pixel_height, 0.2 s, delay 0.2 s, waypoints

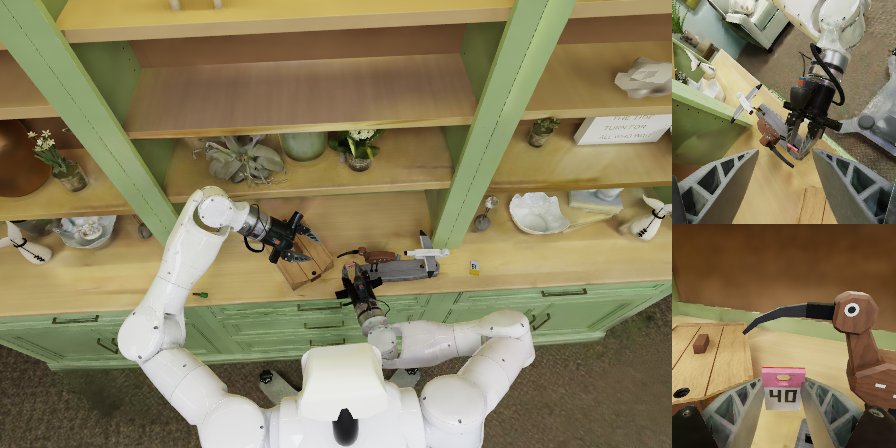R 20 1155 574, -27 23 93, 95 -7 30, 29. L -87 950 530, 75 66 -4, -52 55 -65, 45. Camera 1265, -2 84 54, 100 2 0

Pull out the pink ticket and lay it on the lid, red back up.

R341273124525479499471 L300251311503504504499
